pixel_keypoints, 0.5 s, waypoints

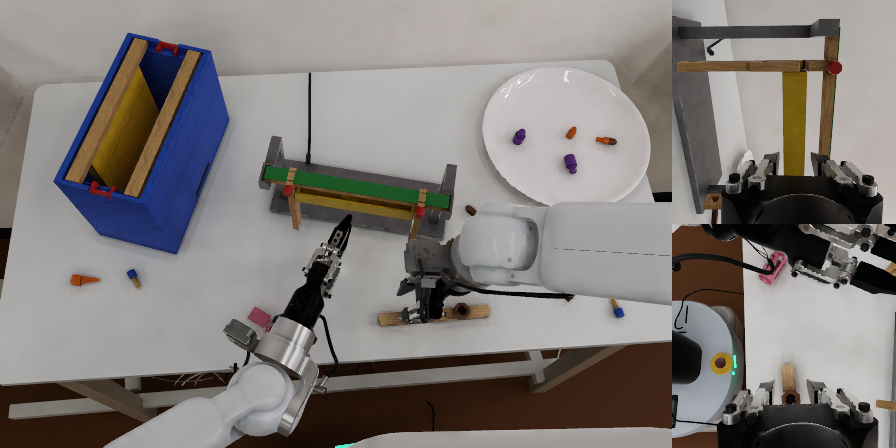R 104 129 1022, -31 36 88, 0 -93 38, 38. L 17 3 994, 43 -83 35, 0 -39 -92, 38. Camera 1081, 0 -40 -91

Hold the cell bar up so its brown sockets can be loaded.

R591596527565654525561606523 L476607498510496501510516497
